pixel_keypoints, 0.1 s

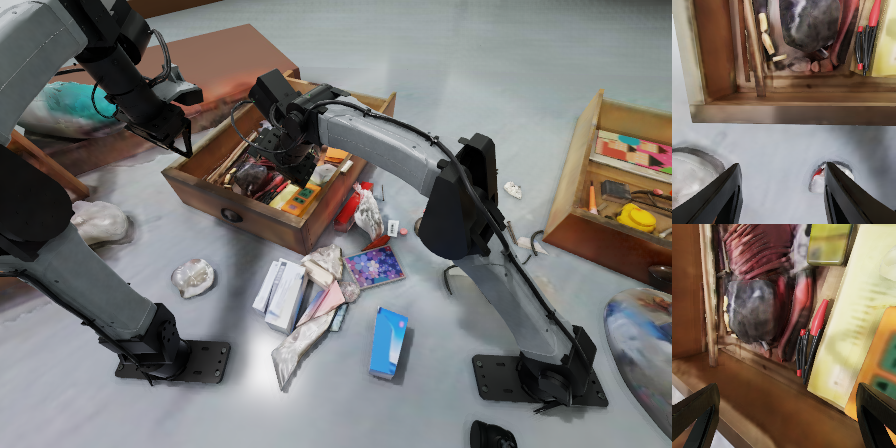R -134 -124 622, -43 17 89, 81 51 29, 85. L -316 -152 541, 4 43 90, 89 39 -22, 51. Camera 557, -4 -60 -80

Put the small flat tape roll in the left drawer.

R471356420429378429477413444 L299308500356395499327376501
